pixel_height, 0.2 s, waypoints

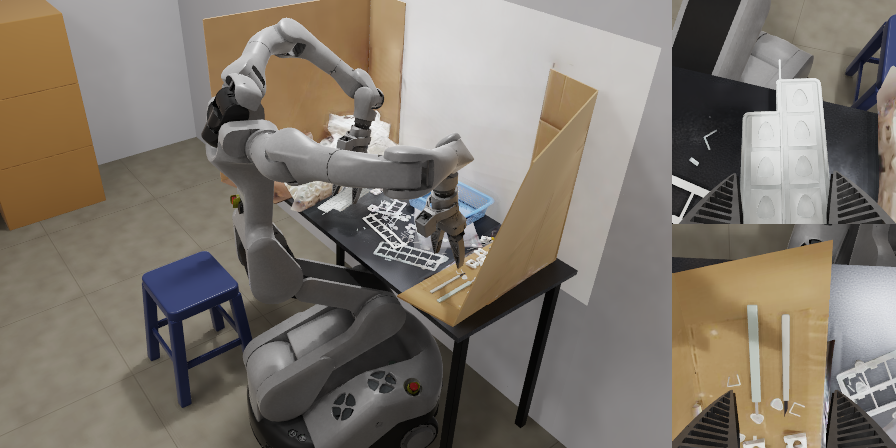R 318 1117 1471, 16 98 13, -62 0 78, 78. L 30 1160 1863, -22 93 -28, -78 0 62, 73. Base. Camera 1226, 0 56 83, 100 0 0

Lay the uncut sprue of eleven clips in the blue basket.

R448256108500500500502 L345195070500500500459 B500500500
